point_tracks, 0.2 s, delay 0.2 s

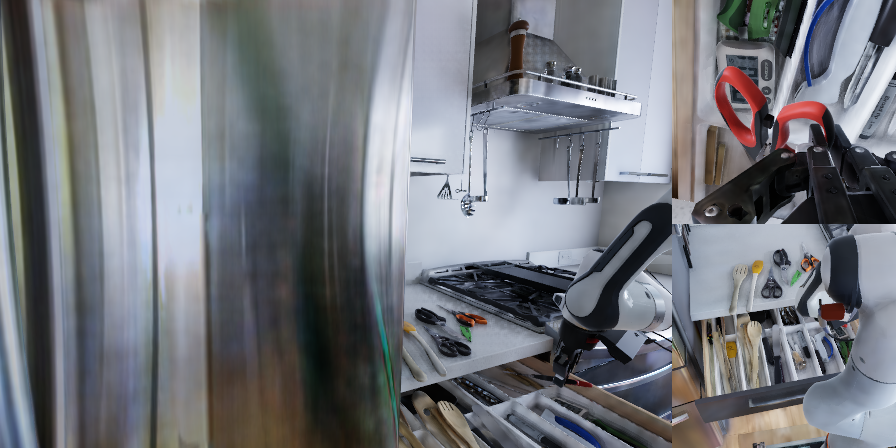R 553 384 800, -11 94 31, -80 10 -59, 10. Camera 427, 2 -99 -10
0: (576.4, 339.2, 0.763)
1: (562.4, 377.4, 0.809)
2: (557.6, 382.1, 0.791)

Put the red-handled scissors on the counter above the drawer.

0: (599.2, 318.7, 0.692)
1: (584.1, 364.1, 0.731)
2: (579.7, 366.6, 0.721)
